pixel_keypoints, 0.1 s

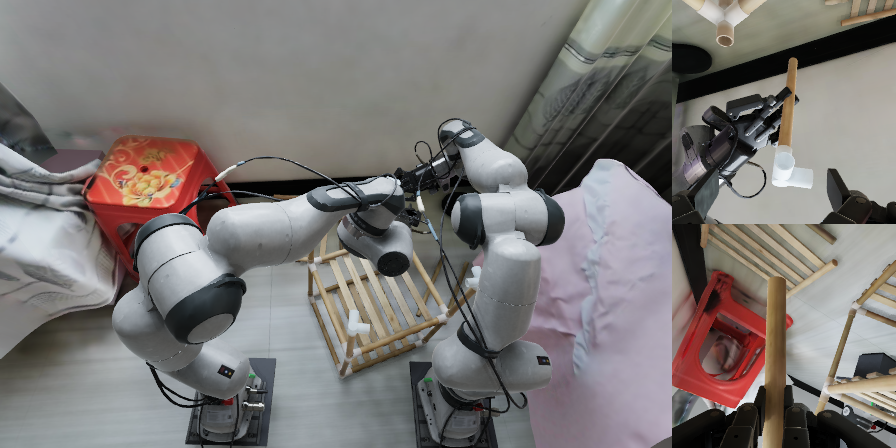R 179 -104 1240, -87 43 24, 40 90 -13, 18. L 176 -66 1059, 15 -43 89, -96 -27 3, 89. Camera 1345, 2 -54 -84

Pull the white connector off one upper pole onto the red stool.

R582433499549453499552460501 L556487499539452497576470498
